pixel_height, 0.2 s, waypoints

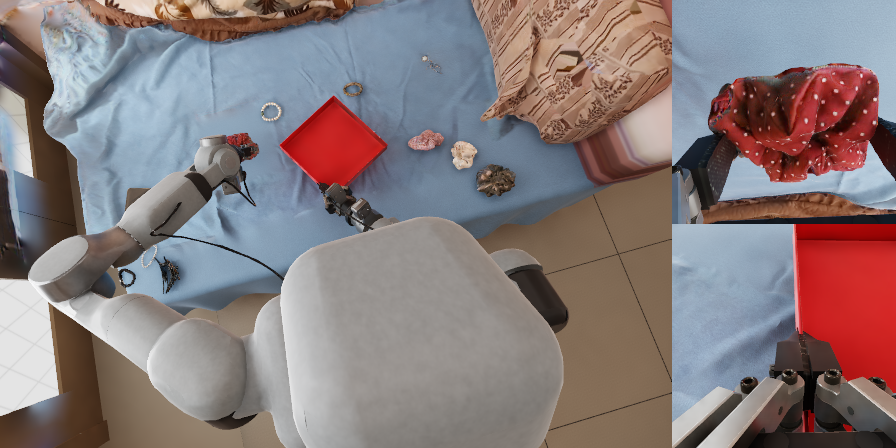R -52 1062 331, -59 51 63, 71 -5 70, 2. L -290 1041 439, -7 85 51, -99 -1 -12, 76. Camera 1137, 0 98 19, 100 0 0

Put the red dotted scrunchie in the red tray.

R318190043495503503498 L248159096498504500460
